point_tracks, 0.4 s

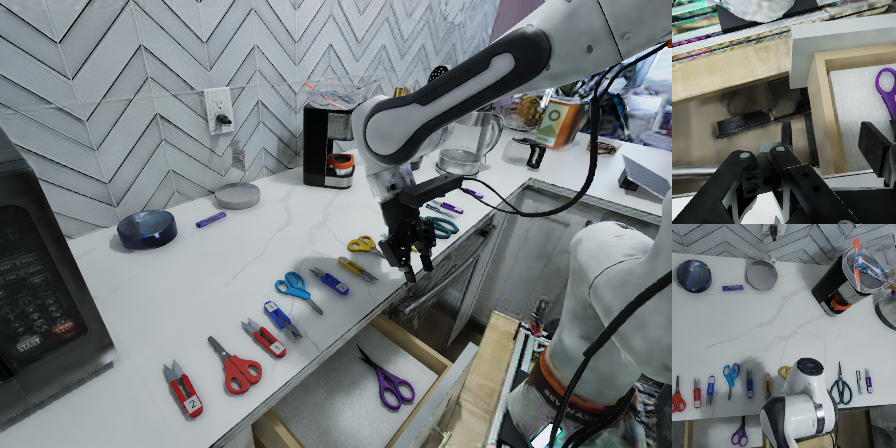R 169 98 657, 32 94 11, -77 33 -54, 53. Camera 478, 5 -84 -53
0: (402.0, 216.6, 0.644)
1: (430.9, 265.4, 0.676)
2: (408.1, 280.2, 0.637)

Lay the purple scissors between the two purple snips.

0: (393.8, 246.4, 0.588)
1: (416.9, 296.8, 0.637)
2: (389.8, 313.6, 0.600)
